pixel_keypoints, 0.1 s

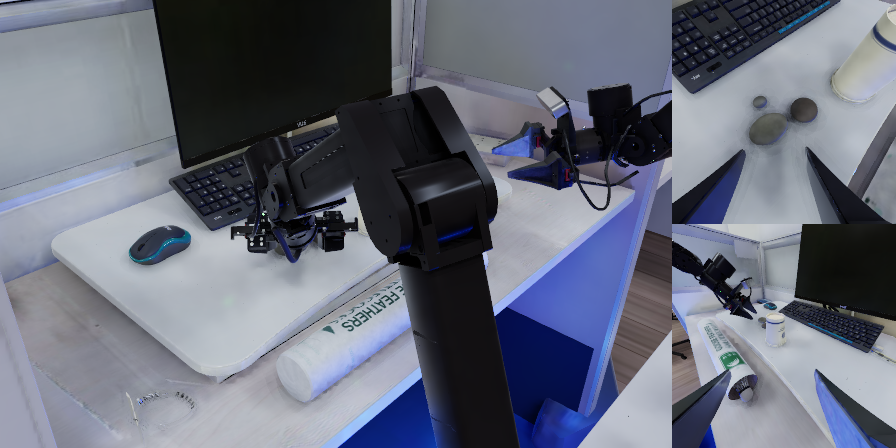R 275 -99 1007, -98 18 3, -6 -50 87, 87. L -57 28 924, -2 25 97, 100 -3 2, 63. Camera 516, 0 -87 -49

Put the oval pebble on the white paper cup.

R743388500681430498660388502 L473492501490514508432527489
